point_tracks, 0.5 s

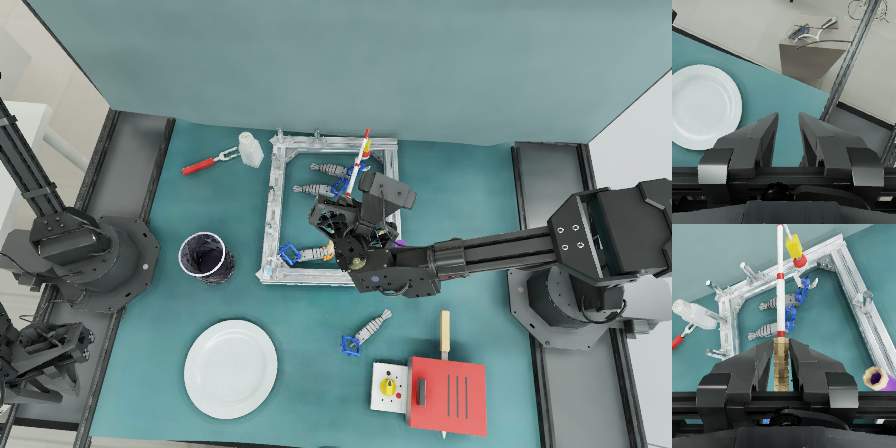R 23 -44 707, -7 -54 84, 90 33 28, 15. L -392 241 534, 18 80 57, -94 31 -13, 19. Camera 802, 1 -36 -93
0: (354.9, 237.2, 0.607)
1: (339.9, 197.7, 0.702)
2: (356.1, 204.0, 0.712)
10: (4.4, 340.7, 0.465)
11: (48.1, 397.7, 0.531)
12: (76.6, 387.6, 0.536)

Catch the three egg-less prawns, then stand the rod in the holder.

0: (338.1, 217.9, 0.531)
1: (326.4, 178.0, 0.628)
2: (337.0, 182.3, 0.634)
10: (4.5, 340.6, 0.465)
11: (47.9, 397.8, 0.531)
12: (77.0, 387.4, 0.537)
